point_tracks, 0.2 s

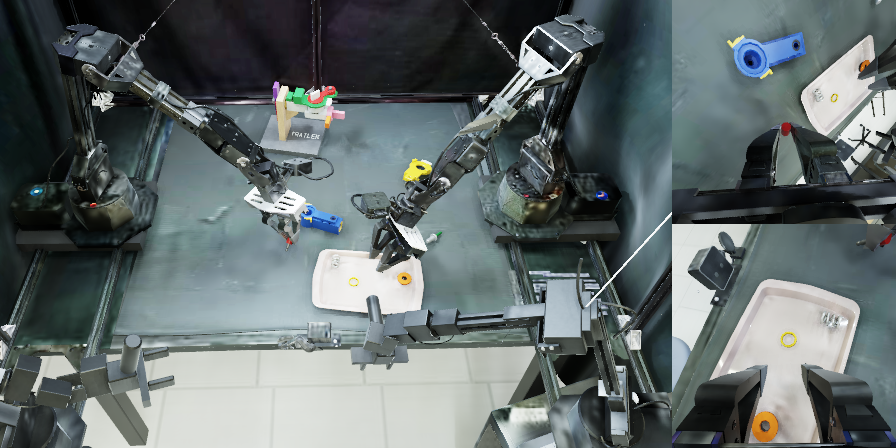R 87 70 1194, -55 73 41, -29 -62 73, 31. L -97 21 1236, 36 70 62, 73 21 -65, 12. Camera 1017, 0 -65 -76
0: (414.6, 215.0, 1.145)
1: (383.2, 267.0, 1.175)
2: (374.6, 250.2, 1.212)
10: (265.2, 191.9, 1.162)
11: (295.1, 235.5, 1.225)
12: (284.8, 232.1, 1.246)

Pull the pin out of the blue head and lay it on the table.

0: (419.5, 210.8, 1.143)
1: (396.8, 265.8, 1.181)
2: (385.4, 249.7, 1.215)
10: (266.0, 192.5, 1.175)
11: (287.6, 237.8, 1.243)
12: (280.2, 236.3, 1.253)
